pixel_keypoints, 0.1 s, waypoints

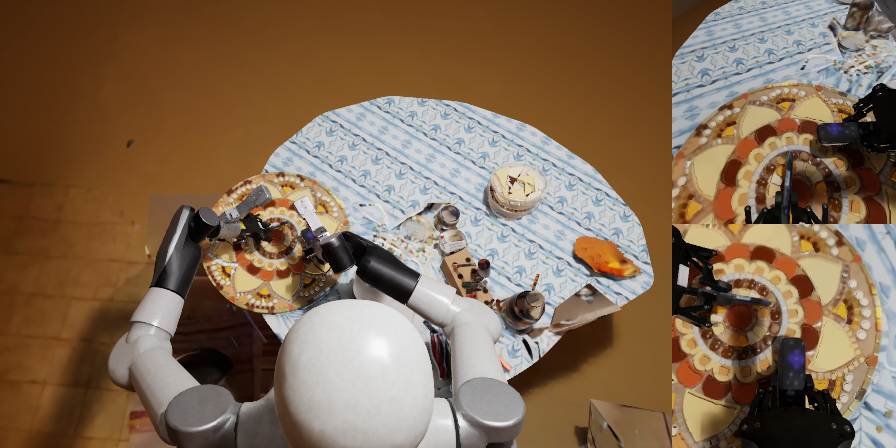R -61 60 1347, -25 -4 97, 86 -47 20, 33. L -198 11 1364, 53 2 85, 50 80 -33, 11. Camera 1320, 1 -39 -92

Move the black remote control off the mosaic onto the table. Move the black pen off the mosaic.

R493528505480524506486520501 L406515495436519497433512494
